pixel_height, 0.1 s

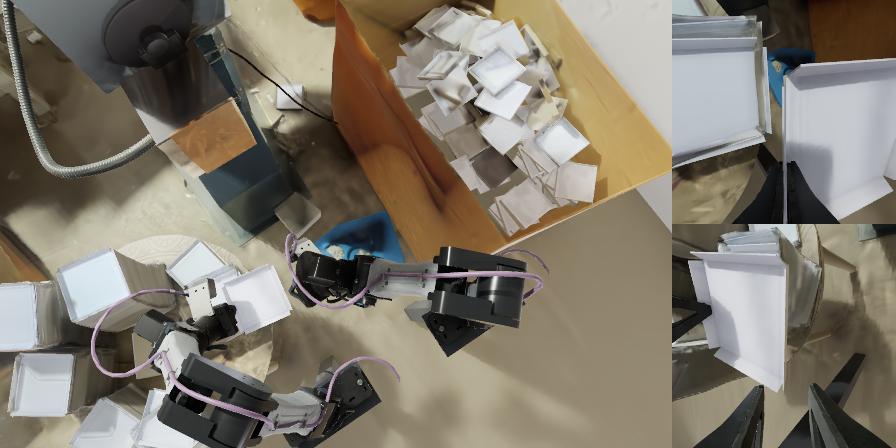R -81 1051 55, -60 79 -9, 67 57 47, 26. L -236 1092 7, 28 87 40, 87 -41 28, 2. Camera 1319, 0 98 19, 100 0 0

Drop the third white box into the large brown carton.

R300286267501503499500 L231311227500500500499
